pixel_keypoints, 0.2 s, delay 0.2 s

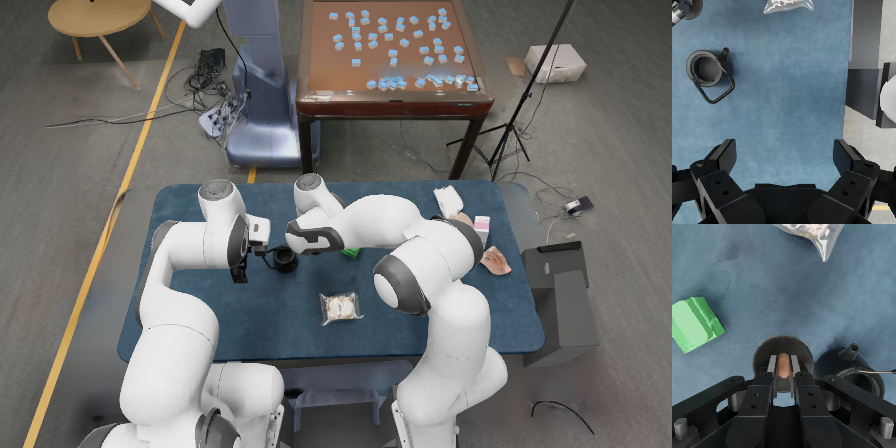R -69 68 1298, 1 55 84, -83 47 -30, 10. L -246 113 1059, -1 56 83, 1 83 -56, 85. Camera 1263, 0 -54 -84

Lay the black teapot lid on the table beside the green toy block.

R488523558491547552487551555
